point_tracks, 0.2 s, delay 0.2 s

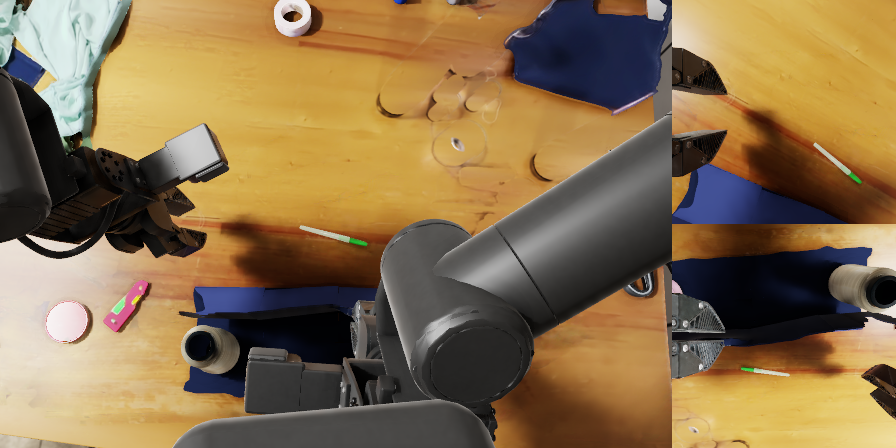R 31 101 694, -12 -12 99, 9 -99 -11, 9. L -183 0 795, 22 12 97, 42 88 -20, 37. Camera 845, 2 -25 -97
0: (386.4, 352.1, 0.576)
1: (363.1, 329.8, 0.696)
2: (365.5, 303.8, 0.692)
10: (138.6, 210.7, 0.679)
11: (197.6, 244.3, 0.789)
12: (180.5, 203.8, 0.801)

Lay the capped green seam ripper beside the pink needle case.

0: (386.3, 352.1, 0.576)
1: (363.3, 325.6, 0.695)
2: (365.0, 307.7, 0.693)
10: (185.8, 195.2, 0.684)
11: (233.0, 234.2, 0.794)
12: (223.9, 195.0, 0.805)
